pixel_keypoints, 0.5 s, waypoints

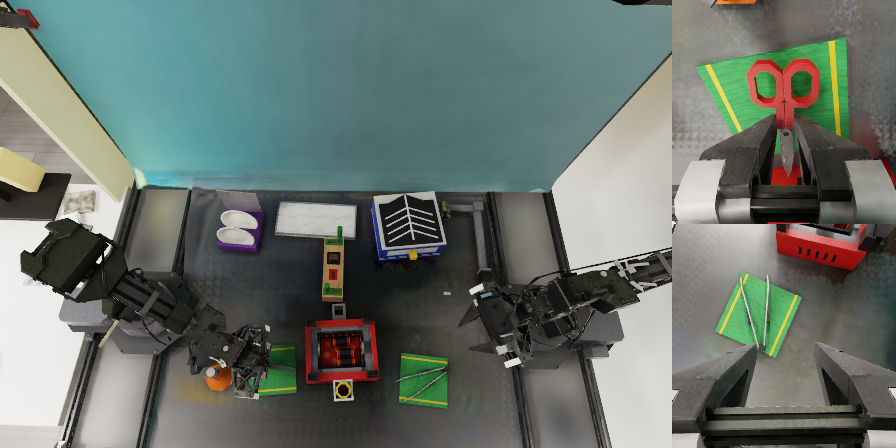R 263 222 808, -55 52 65, -30 -85 43, 41. L -170 328 944, 12 45 89, 9 -89 44, 11. Camera 1034, 1 -44 -90

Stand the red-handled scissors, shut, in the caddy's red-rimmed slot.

R682632500639691499624642502 L412698494430705491428718496
